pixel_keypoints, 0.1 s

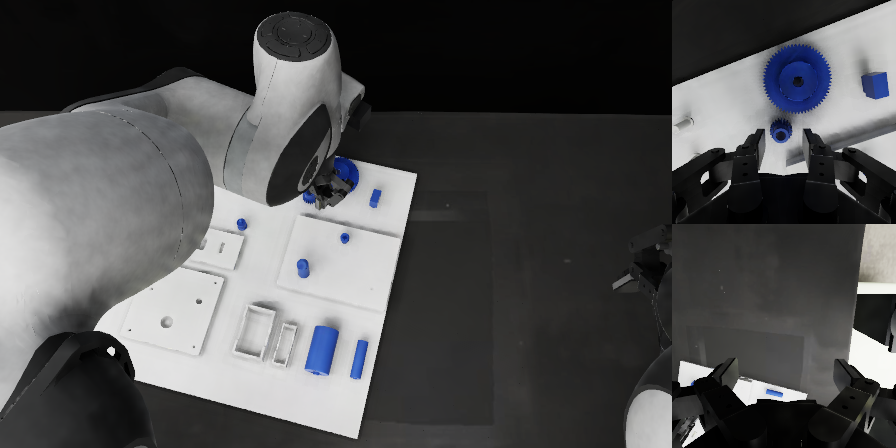R 249 97 507, 0 35 94, 1 94 -35, 85. L -38 -46 866, 0 39 92, 83 52 -22, 35. Camera 822, 0 -38 -93

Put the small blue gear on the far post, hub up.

L469387502490465502457434503
